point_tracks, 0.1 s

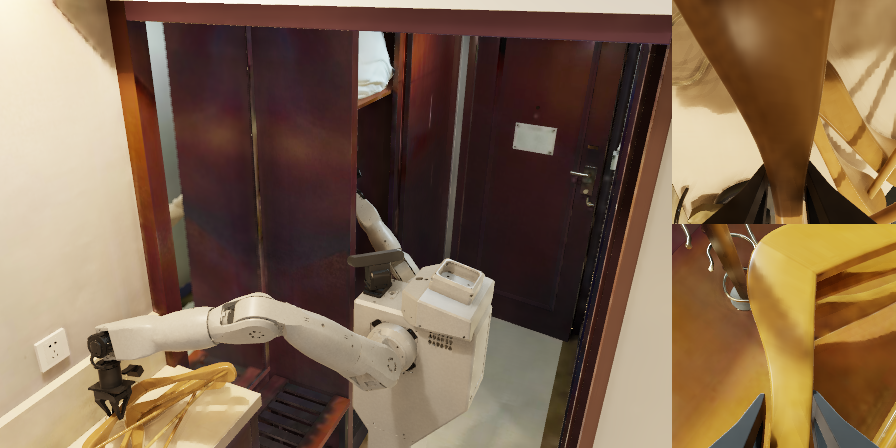R -15 -240 2724, -51 -62 59, 28 53 80, 27. L -593 517 1545, 8 98 19, 93 -1 -36, 23. Base. Head -43 18. Camera 1196, 0 -91 -40
0: (346.0, 188.4, 2.654)
1: (331.4, 170.7, 2.705)
2: (334.3, 176.6, 2.743)
10: (109.9, 373.9, 1.522)
11: (123.1, 416.0, 1.537)
12: (110.6, 414.2, 1.552)
base: (0.000, 0.000, 0.000)
head: (-0.754, 0.313)

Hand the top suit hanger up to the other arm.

0: (345.9, 188.5, 2.654)
1: (332.2, 172.4, 2.717)
2: (333.4, 174.9, 2.733)
10: (116.0, 364.7, 1.510)
11: (124.1, 406.5, 1.531)
12: (118.0, 405.4, 1.538)
